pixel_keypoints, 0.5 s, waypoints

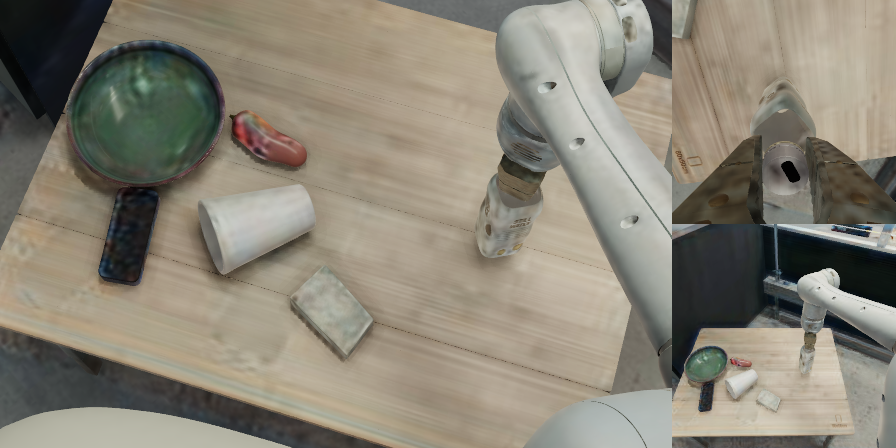R 205 -53 1157, 0 35 94, 46 -83 31, 32. Camera 1289, 0 -35 -94

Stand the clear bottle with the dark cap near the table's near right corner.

R751638438722697448728672440
